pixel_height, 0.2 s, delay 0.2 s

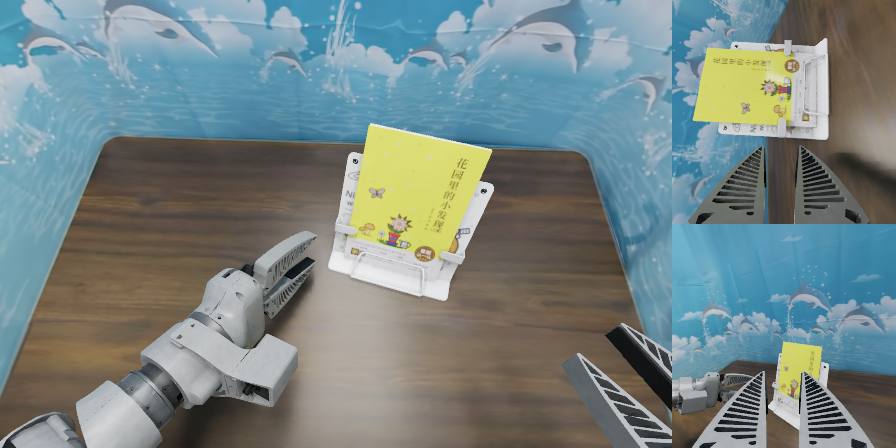R 202 268 13, -46 24 86, 89 20 42, 44. L -48 461 171, 50 46 73, -8 87 -49, 42. Camera 563, -1 90 43, 100 1 0

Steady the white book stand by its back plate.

R612361296500500500499 L316244092501503503499
